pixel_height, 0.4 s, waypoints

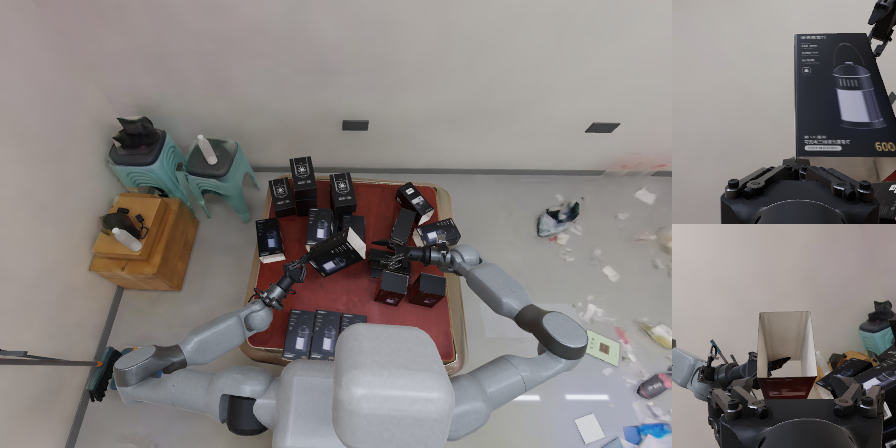R 151 1036 455, -98 13 12, 16 41 90, 89. L -60 1084 472, 61 -9 79, 63 66 -41, 1. Camera 1368, 2 88 48, 100 -2 0

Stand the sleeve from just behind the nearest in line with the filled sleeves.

R359252326500499500501 L312251284500500500499
